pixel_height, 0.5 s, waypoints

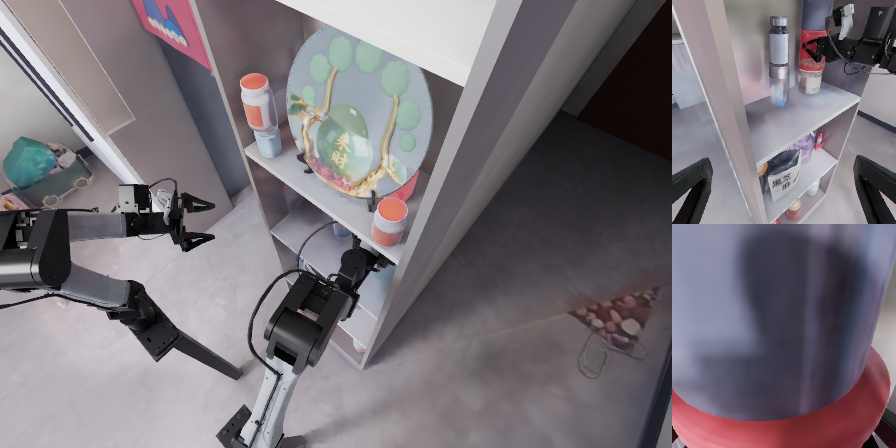R 136 750 456, 57 -1 82, 82 0 -57, 87. L -337 736 475, 96 19 19, 19 -1 -98, 98. Camera 921, 0 85 53, 100 0 0

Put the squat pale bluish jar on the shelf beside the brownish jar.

R387230168500500500511 L209221186500500500500
